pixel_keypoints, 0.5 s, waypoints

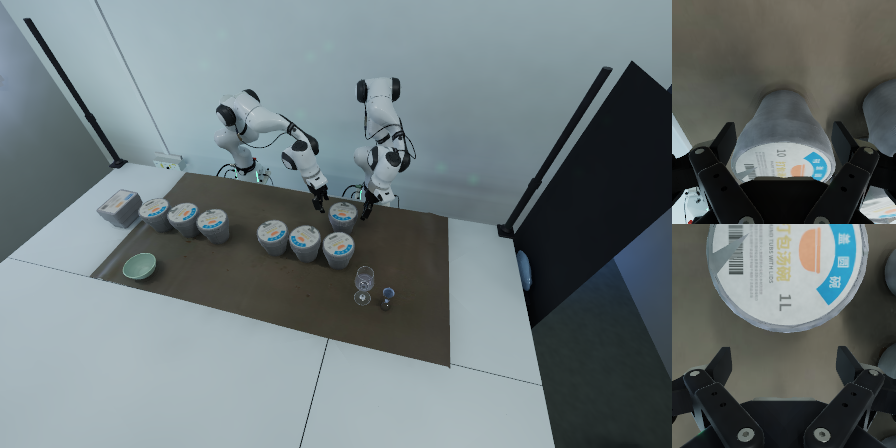R -53 -86 1465, 29 68 67, -20 73 -65, 88. L 132 -53 1434, -28 60 75, -23 72 -65, 88. Camera 1171, 0 -68 -74

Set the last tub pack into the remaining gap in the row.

R481449507492466506487488506 L536461509524498508528474508
